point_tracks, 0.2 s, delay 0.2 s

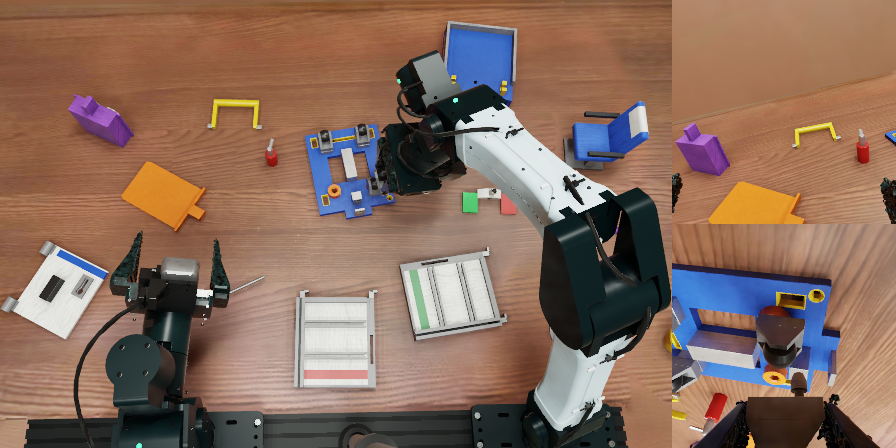R 76 -74 880, -39 24 89, 21 96 -16, 30. L -206 26 745, 2 -92 40, 97 11 22, 90. Camera 899, 0 -33 -95
0: (426.3, 148.5, 0.773)
1: (381.6, 160.6, 0.885)
2: (388.9, 191.6, 0.876)
10: (165.8, 335.6, 0.698)
11: (220.7, 248.4, 0.758)
12: (134.1, 239.6, 0.733)

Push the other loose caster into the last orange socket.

0: (393.4, 134.3, 0.791)
1: (346.2, 159.6, 0.892)
2: (351.2, 182.8, 0.880)
10: (165.8, 335.5, 0.698)
11: (220.7, 248.3, 0.757)
12: (134.0, 239.6, 0.733)
